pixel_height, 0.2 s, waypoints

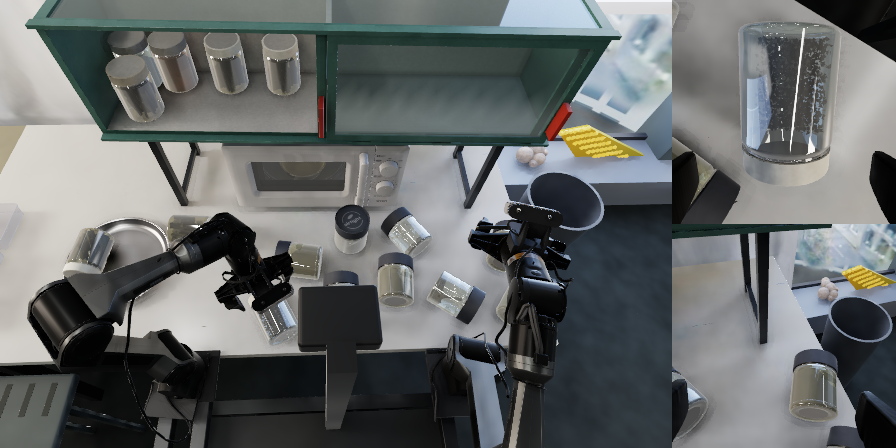R 344 620 385, 26 52 81, 95 1 -31, 98. L -137 797 333, 12 99 -5, -85 7 -52, 98. Camera 918, 2 84 54, 100 -2 0

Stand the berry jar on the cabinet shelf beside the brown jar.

R512232297500500500501 L265294111496500503501
